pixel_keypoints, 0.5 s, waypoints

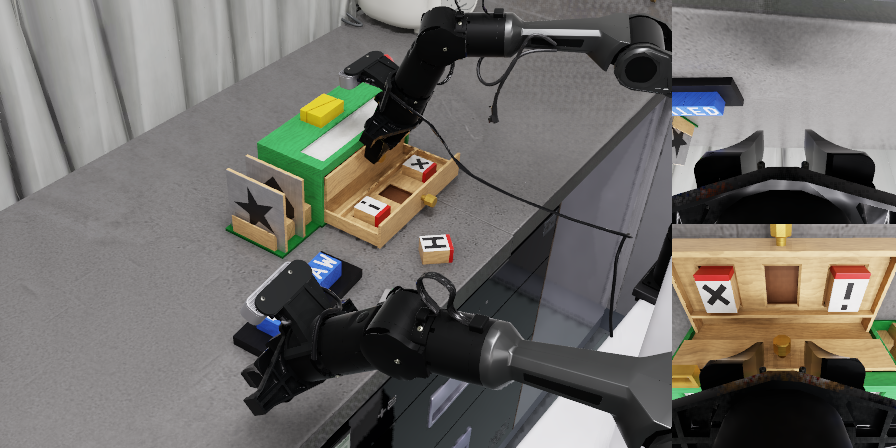R 68 -116 1275, -30 59 75, -59 50 -63, 39. L -75 149 909, -61 25 75, -57 52 -64, 40. Camera 806, 0 -78 -63

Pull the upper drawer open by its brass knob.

R571314509547393499540402518 L499681500413734498449679501
